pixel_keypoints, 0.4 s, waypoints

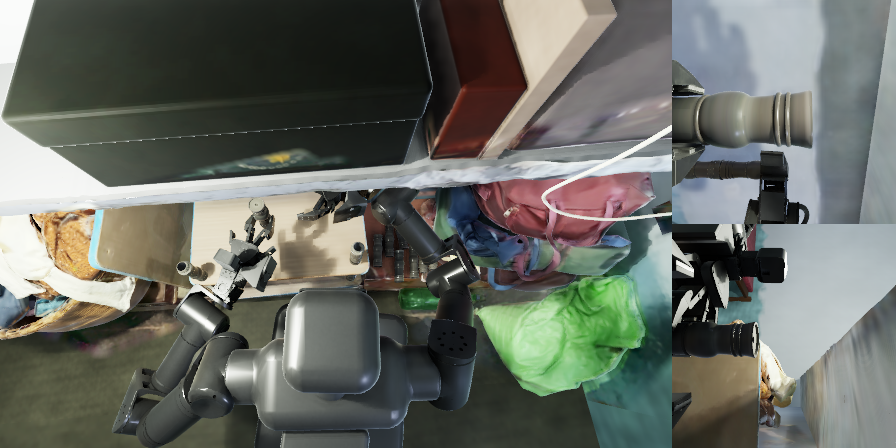R -115 -57 888, -95 27 -14, -31 -90 32, 81. L -198 -17 934, 36 -88 30, 93 33 -13, 37. Camera 1113, -1 -33 -94

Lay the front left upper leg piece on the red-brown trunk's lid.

R496448502458490502448444498 L412548501435492504429488499
